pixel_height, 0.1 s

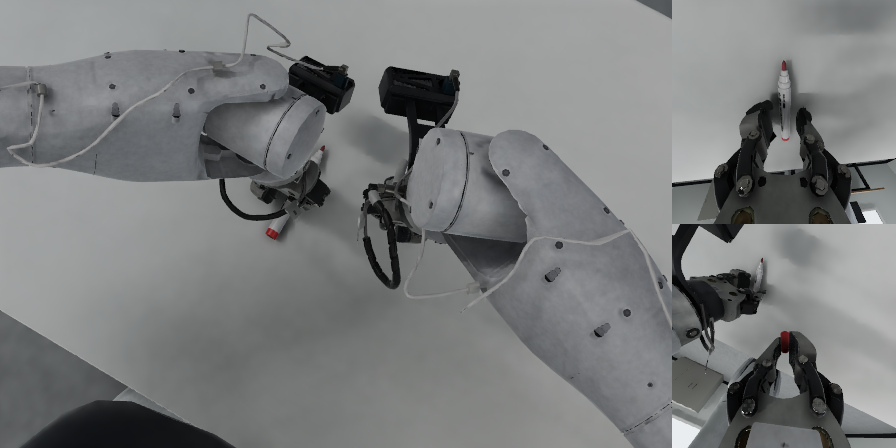R 57 903 175, -23 96 13, 97 24 -8, 10. L -47 1031 224, 9 99 -5, 86 -11 -49, 30. Camera 1045, 0 98 18, 100 0 0

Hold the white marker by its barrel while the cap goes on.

R392212142500500500490 L290187029501500497499
